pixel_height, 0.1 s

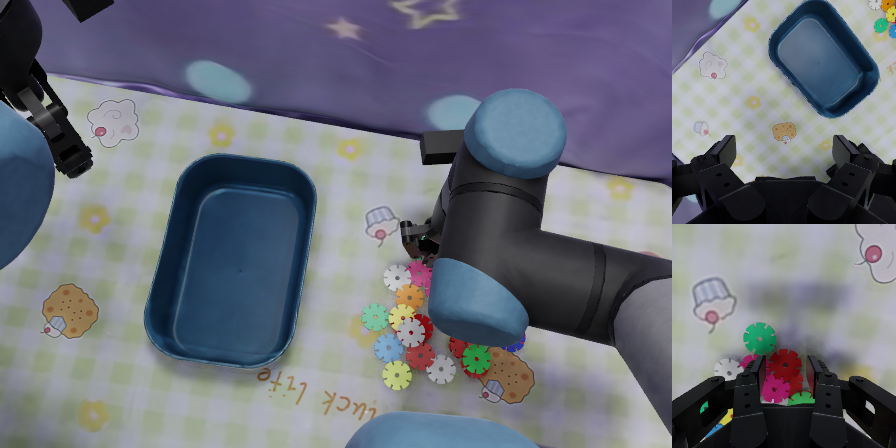R 132 770 270, -3 100 0, 100 3 8, 37. L -230 491 280, -1 100 -1, 63 0 -78, 85. Camera 802, 0 93 37, 100 0 0

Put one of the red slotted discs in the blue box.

R448254030500500500499 L048126311
